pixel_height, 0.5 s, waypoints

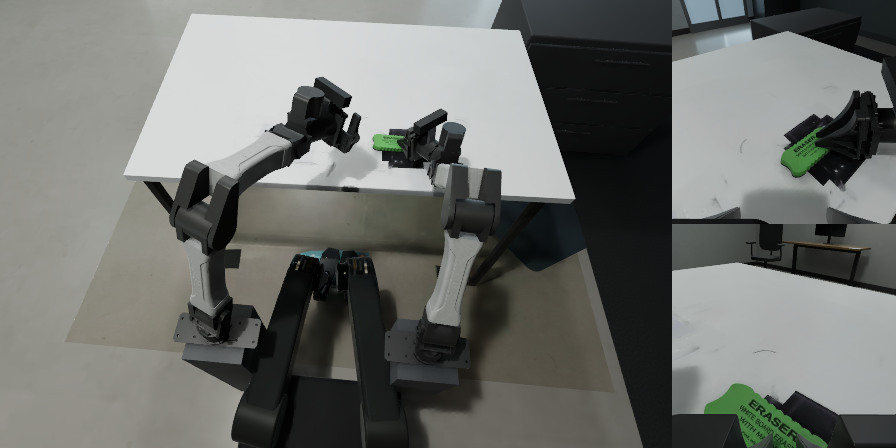R 217 827 764, -53 22 82, 83 -5 55, 20. L 41 717 692, 65 37 66, 71 0 -70, 73. Camera 852, 2 87 50, 100 -2 0

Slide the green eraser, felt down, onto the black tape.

R417150000485502499501 L344130141504496497501
